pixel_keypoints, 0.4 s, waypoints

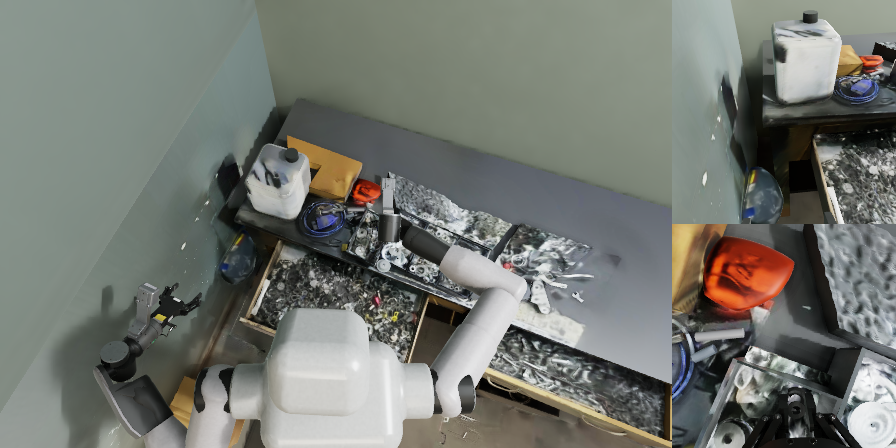R 156 0 1337, 4 -2 100, 100 9 -4, 15. L -432 197 1155, 31 -48 82, 92 37 -13, 70. Camera 1293, 0 -40 -91

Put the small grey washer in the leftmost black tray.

R549501500539498500553501499
